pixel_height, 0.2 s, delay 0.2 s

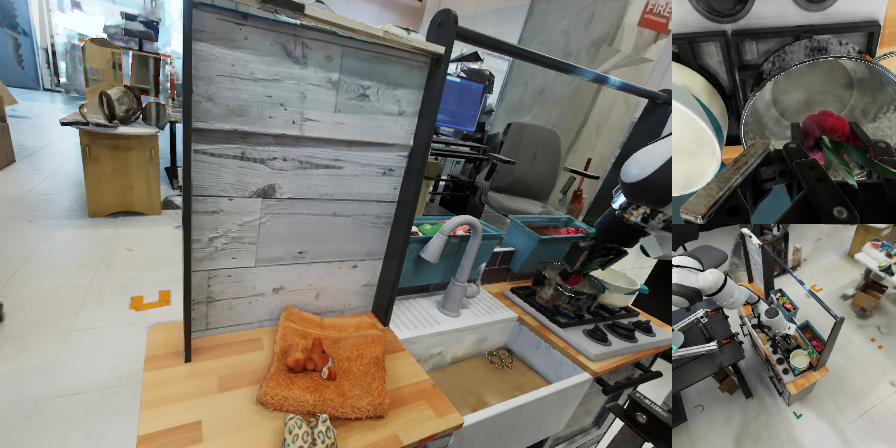R 575 285 629, -12 96 26, -95 -4 -30, 41. Camera 497, 6 37 93, 99 -16 0

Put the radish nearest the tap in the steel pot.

R563280193503496500460
